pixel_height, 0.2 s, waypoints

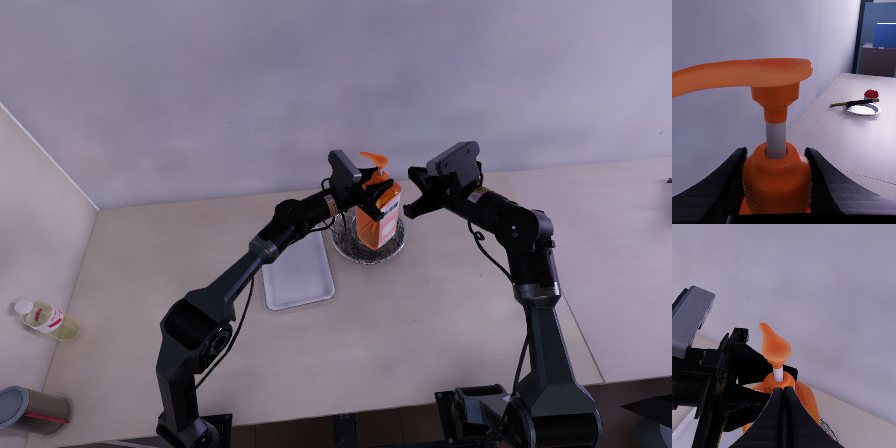R 131 522 459, -56 33 76, 81 1 59, 0. L 83 615 531, 84 7 54, 54 0 -84, 35. Camera 999, -2 83 56, 100 3 0

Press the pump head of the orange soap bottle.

R415174477500500500500 L383179381499500501465
